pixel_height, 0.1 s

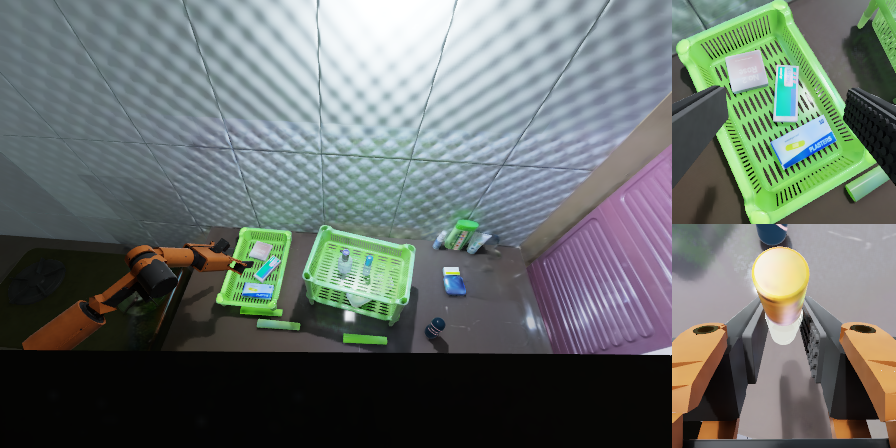R 351 873 126, -12 82 56, 98 0 21, 21. L -284 777 434, 32 83 46, 83 0 -56, 72. Base. Camera 965, 0 81 59, 100 0 0

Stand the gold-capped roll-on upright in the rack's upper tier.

R465369128499500500494 L242258188500500500501
